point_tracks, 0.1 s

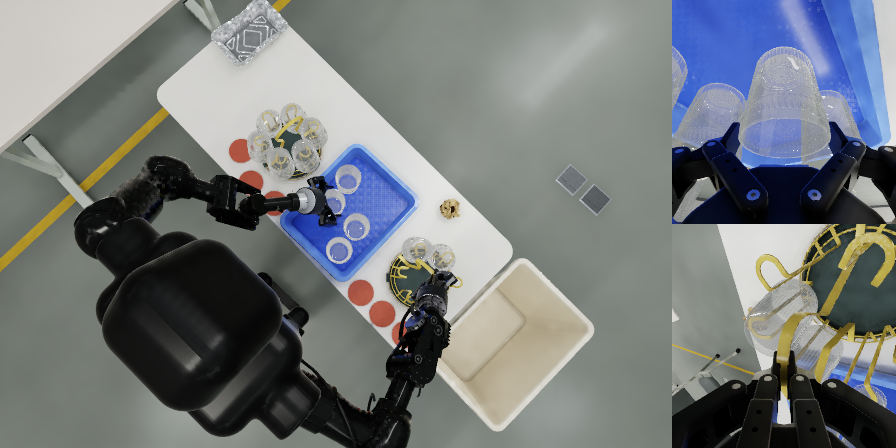R 268 135 1169, 28 -38 88, -71 53 46, 7. L -2 -66 1326, 51 -2 86, -25 -96 12, 87. Camera 1388, 0 -13 -99
0: (432.3, 298.3, 1.064)
1: (440.5, 272.0, 1.163)
2: (432.1, 276.9, 1.176)
10: (313.3, 201.3, 1.223)
11: (330.8, 185.4, 1.333)
12: (339.7, 219.0, 1.320)

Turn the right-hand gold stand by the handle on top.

0: (432.1, 298.0, 1.064)
1: (445.6, 268.8, 1.155)
2: (427.3, 279.6, 1.183)
10: (313.4, 201.2, 1.223)
11: (332.0, 189.5, 1.331)
12: (338.7, 214.7, 1.321)
